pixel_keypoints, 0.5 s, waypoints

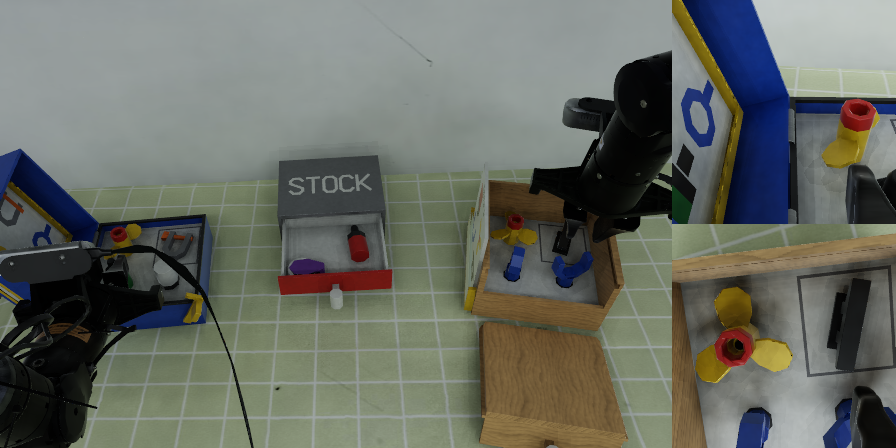R 278 4 627, 9 49 87, 95 21 -21, 20. L -259 50 643, -9 -46 88, 99 -10 5, 22. Camera 581, -4 -67 -74

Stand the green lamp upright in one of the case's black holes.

R861511276760563328795552350 L241663503288562501265565503
